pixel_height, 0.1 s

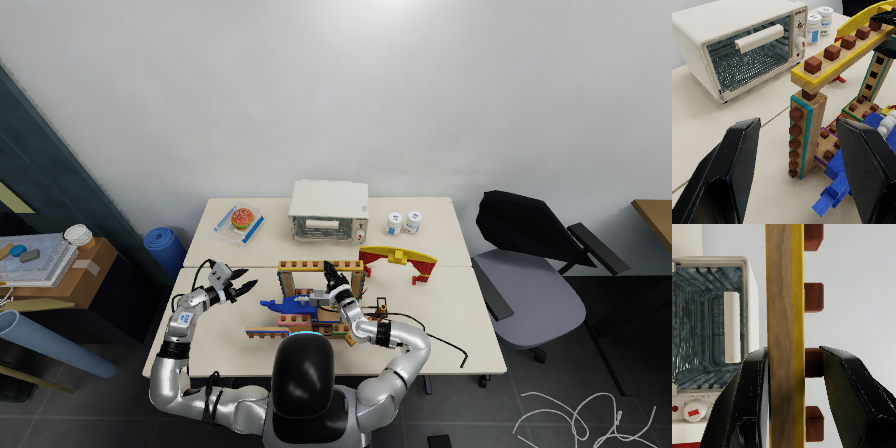R -25 803 488, -46 -1 89, 0 -100 -1, 27. L -239 768 432, 68 31 67, 70 0 -71, 43. Camera 1030, 0 78 63, 100 -1 0

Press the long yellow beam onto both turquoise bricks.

R326268219500501500487 L250277262500500500501
